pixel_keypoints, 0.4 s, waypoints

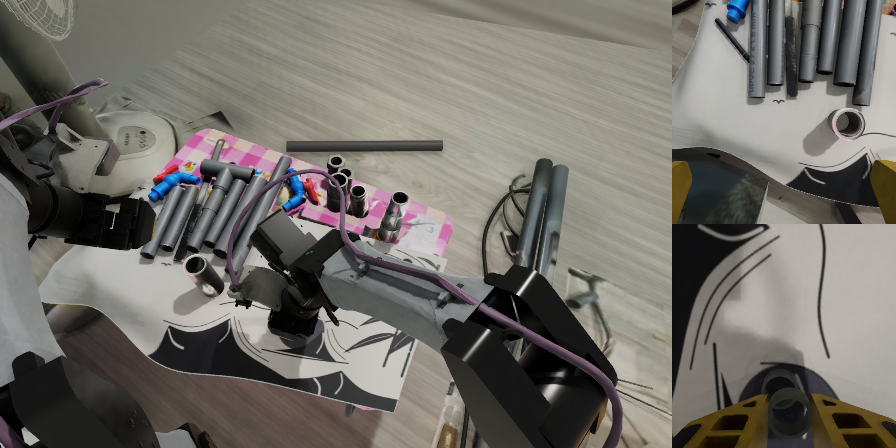R -80 151 694, -33 46 83, 22 -81 54, 21. L -309 -3 578, 5 11 99, 99 12 -6, 94. Camera 701, 0 -56 -83

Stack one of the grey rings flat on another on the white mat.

R469609508445658510451632502
